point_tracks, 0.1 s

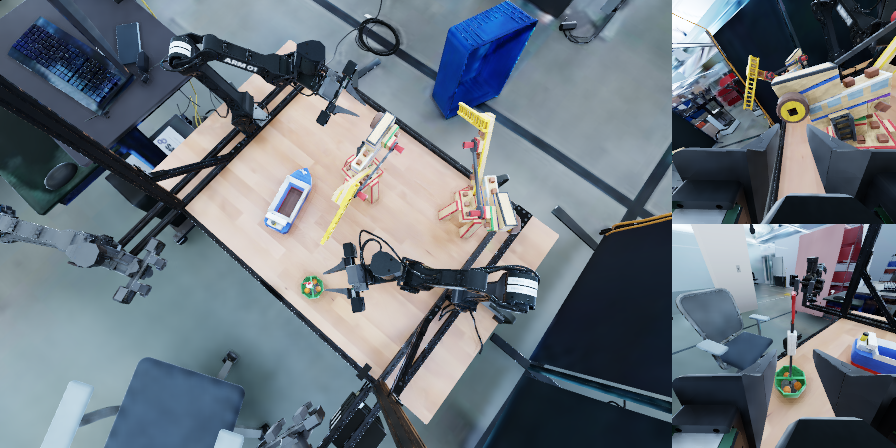R -21 160 934, -96 19 22, -14 -96 24, 40. L 66 -328 952, 86 50 9, -50 82 27, 30. Camera 1109, 0 -24 -97
0: (370.5, 274.6, 0.908)
1: (329.8, 292.2, 0.927)
2: (327.0, 270.6, 0.942)
10: (322.8, 86.1, 0.941)
11: (354.7, 116.8, 0.959)
12: (363.9, 100.7, 0.945)

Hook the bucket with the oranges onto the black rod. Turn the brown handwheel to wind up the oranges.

0: (370.5, 274.6, 0.908)
1: (329.8, 292.1, 0.928)
2: (327.0, 270.7, 0.942)
10: (322.8, 86.1, 0.941)
11: (354.3, 117.4, 0.960)
12: (364.3, 100.0, 0.945)
